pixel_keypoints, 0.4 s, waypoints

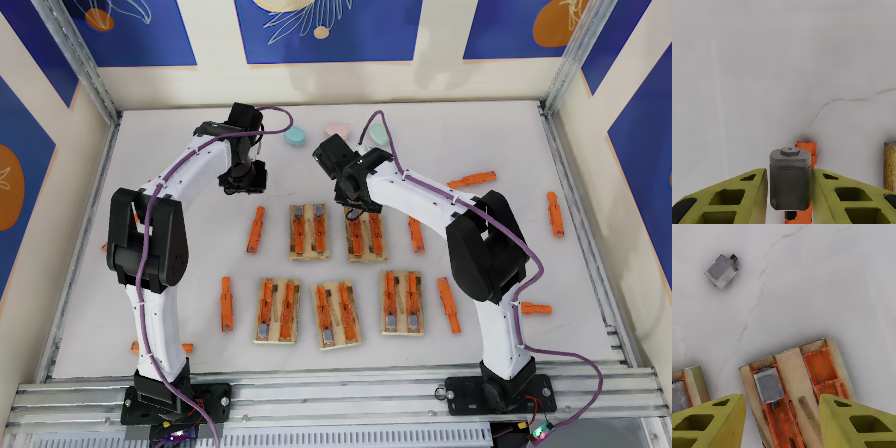R 56 -58 1037, 10 5 99, 97 24 -10, 36. L -194 -81 1065, 0 25 97, 100 1 0, 19. Camera 954, -2 -51 -86

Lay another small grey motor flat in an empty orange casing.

R590447483584452486609476472 L424459441450497436443485446
